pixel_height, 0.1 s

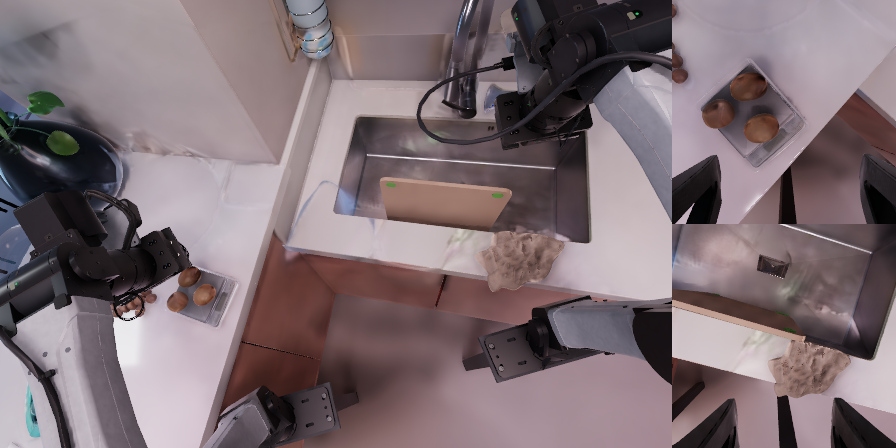R 190 475 337, 2 94 34, 100 -5 7, 46. L -382 493 175, -23 90 38, 87 1 49, 69. Camera 1080, -17 90 40, 98 19 0

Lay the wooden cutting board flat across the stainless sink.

R516140582494521496499 L166270560505480503499
